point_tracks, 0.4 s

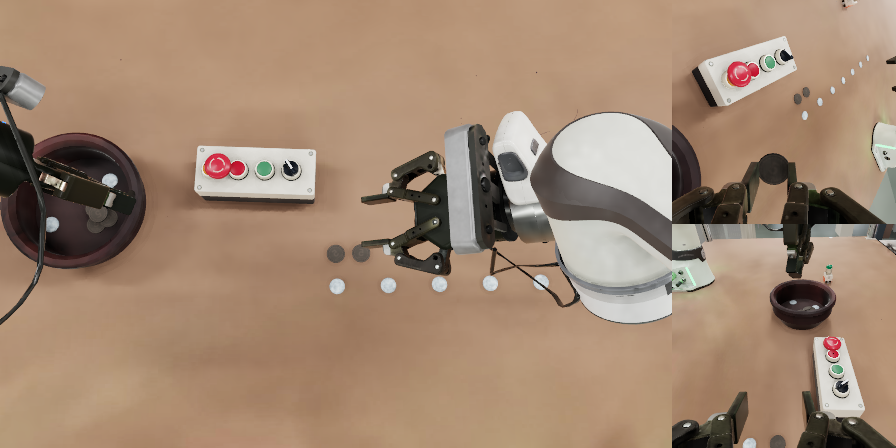R 43 -3 682, -83 11 55, -1 -98 17, 50. L -265 -28 695, 67 30 68, 64 23 -74, 27. Camera 892, 2 -18 -98
0: (467.8, 209.6, 0.616)
1: (372.4, 250.5, 0.675)
2: (371.1, 193.1, 0.688)
10: (14.7, 164.2, 0.614)
11: (125.5, 204.8, 0.678)
12: (111.7, 196.9, 0.713)

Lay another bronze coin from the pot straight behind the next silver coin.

0: (471.0, 203.0, 0.621)
1: (367.0, 240.7, 0.660)
2: (366.5, 182.2, 0.672)
10: (44.8, 171.7, 0.607)
11: (158.4, 201.8, 0.657)
12: (154.9, 200.4, 0.674)
